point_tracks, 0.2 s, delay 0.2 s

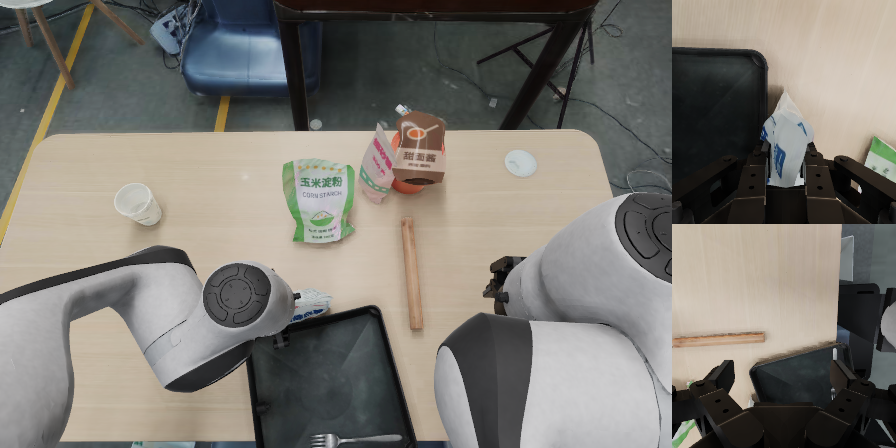R 208 137 551, 2 40 92, -4 92 -39, 85. L -101 156 763, 1 25 97, -24 -94 25, 21. Camera 882, -1 -39 -92
0: (533.0, 309.8, 0.441)
1: (490.9, 289.6, 0.572)
2: (499.5, 371.4, 0.530)
10: (269.3, 306.5, 0.647)
11: (278.0, 299.4, 0.768)
12: (282.7, 321.8, 0.758)

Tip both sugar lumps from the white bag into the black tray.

10: (262.5, 296.8, 0.595)
11: (272.8, 291.3, 0.716)
12: (277.7, 315.0, 0.706)
